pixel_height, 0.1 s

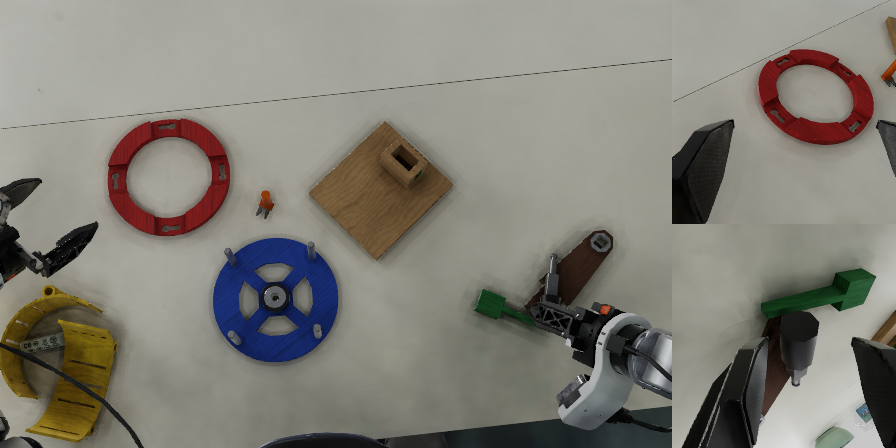R 232 876 131, -43 81 39, -82 -53 20, 44. L -288 831 242, 60 43 67, 79 -16 -59, 82. Camera 919, 0 97 26, 100 0 0

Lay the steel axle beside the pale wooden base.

R549319030498499499499
